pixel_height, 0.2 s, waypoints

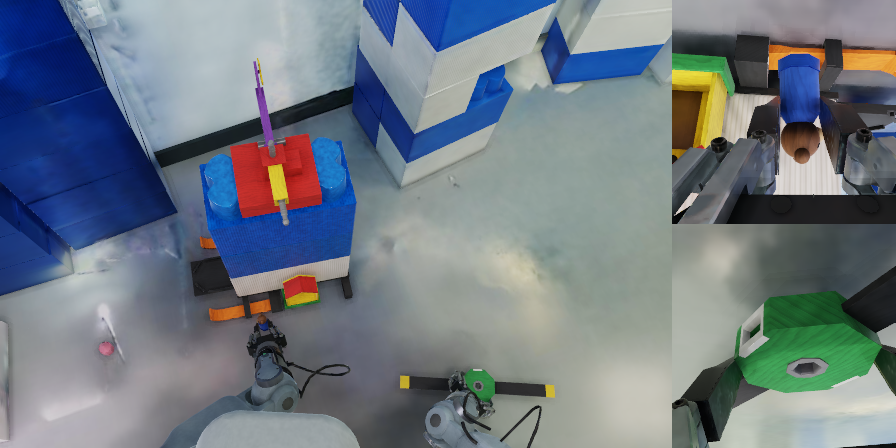R 381 1513 214, 42 82 38, -67 0 74, 82. L -153 1481 365, -18 70 69, -96 4 -29, 24. Camera 1570, 2 92 40, 100 -2 0

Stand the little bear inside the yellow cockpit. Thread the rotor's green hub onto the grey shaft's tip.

R477387057500500500488 L275322088502501500488
